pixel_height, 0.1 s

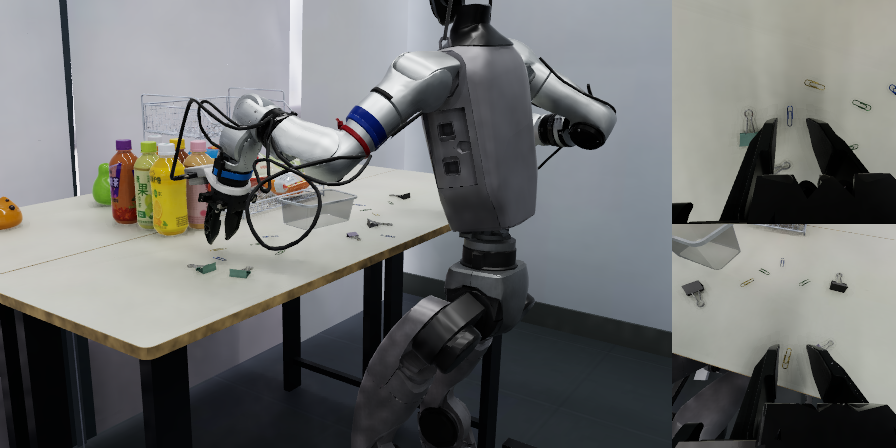R 245 311 1453, -69 67 27, 37 0 93, 31. L -190 311 1120, -26 94 22, 64 0 76, 33. Camera 351, 0 25 97, 100 0 0

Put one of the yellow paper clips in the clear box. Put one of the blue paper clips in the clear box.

R456195038498502499499 L220236040499500499498
